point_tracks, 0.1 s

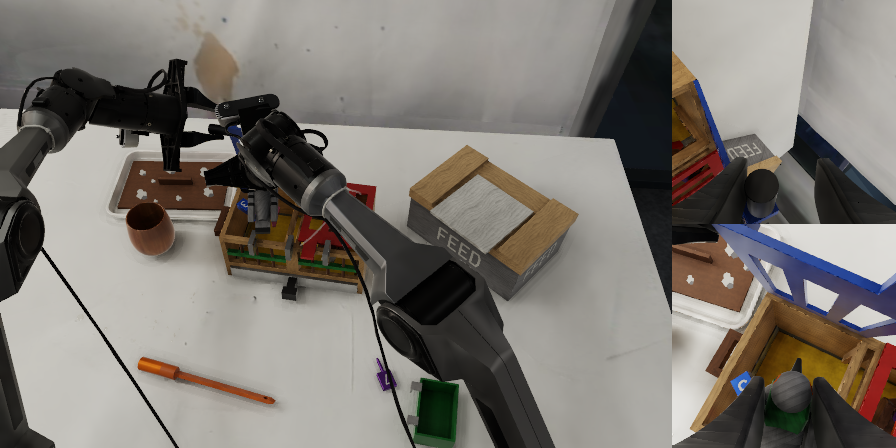R -111 -74 868, -18 7 98, 96 -21 19, 25. L -193 -159 911, 67 1 74, 7 -100 -4, 36. Camera 821, 0 -64 -77
0: (266.9, 160.4, 0.750)
1: (247.4, 177.9, 0.864)
2: (276.9, 171.9, 0.872)
10: (143.7, 111.0, 0.822)
11: (214.7, 105.0, 0.910)
12: (212.6, 140.8, 0.912)

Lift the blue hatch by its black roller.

0: (264.3, 157.3, 0.756)
1: (255.1, 171.4, 0.873)
2: (268.2, 169.0, 0.876)
10: (144.6, 110.3, 0.821)
11: (215.2, 103.5, 0.909)
12: (213.3, 138.9, 0.912)
